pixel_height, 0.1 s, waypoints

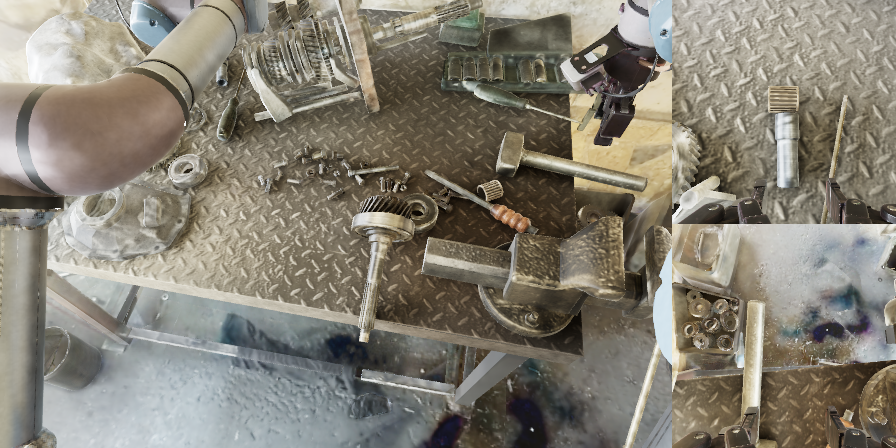R 388 595 533, 4 100 -5, -31 -4 -95, 56. L -324 692 887, -2 97 25, 99 -1 12, 50. Camera 781, -6 85 53, 100 7 0

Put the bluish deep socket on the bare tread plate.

R602127185500499500501 L215054077500499501501
